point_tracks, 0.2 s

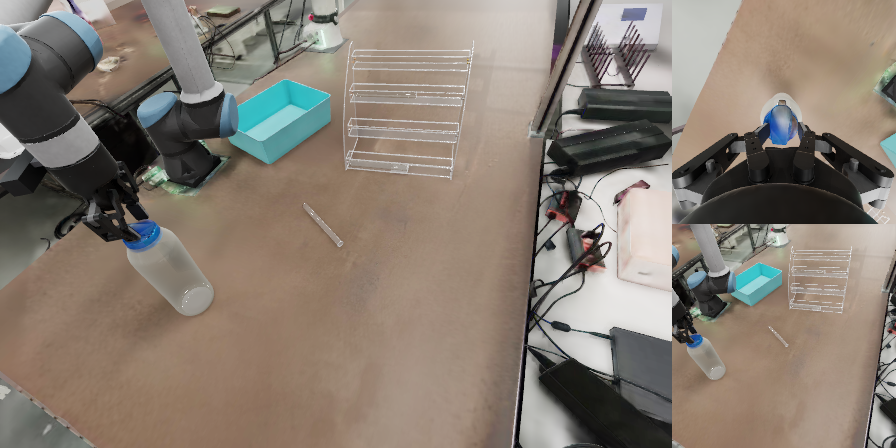R -350 -1 573, 11 65 75, -17 -74 66, 45. Camera 661, -11 -65 -76
0: (88.3, 170.7, 0.482)
1: (130.5, 238.0, 0.551)
2: (139.3, 210.4, 0.594)

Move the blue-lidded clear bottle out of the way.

0: (88.4, 170.8, 0.482)
1: (128.2, 246.9, 0.540)
2: (142.0, 202.1, 0.608)
